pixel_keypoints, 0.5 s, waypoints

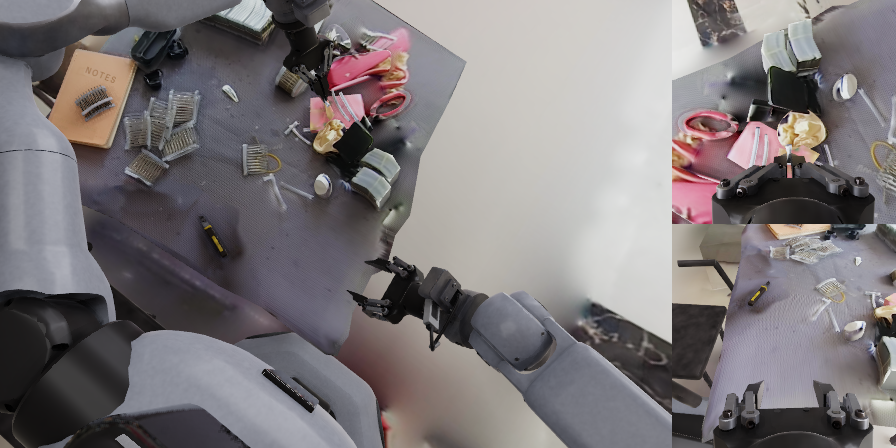R 41 91 879, -60 -16 78, 53 -82 24, 57. L -23 -238 990, 24 55 80, -79 59 -17, 5. Camera 970, 0 -28 -96

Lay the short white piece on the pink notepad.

R575609500511611499537550501 L483247553492324550500318548
